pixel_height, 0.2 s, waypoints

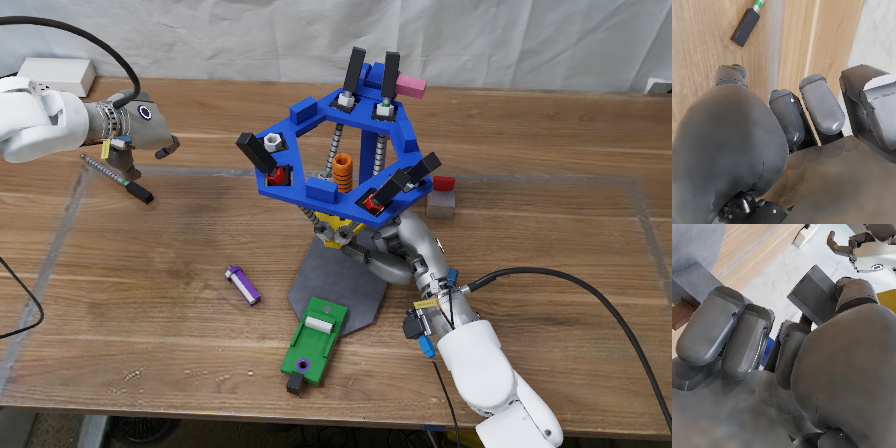R 15 686 525, -94 16 31, -32 0 -95, 31, tips -31 -146 235, -29 -189 237, -7 -141 131, 15 -145 126, 32 -144 124. L -304 725 686, -36 88 32, 59 -5 80, 36, tips -51 138 238, -49 182 238, -18 134 146, 1 139 144, 16 150 121. Camera 853, 0 79 61, 100 -1 0

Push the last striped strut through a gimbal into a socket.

R344228168500500500469t499501500i500501500r500500500l500500500 L146177067513500527502t500500500i500500500
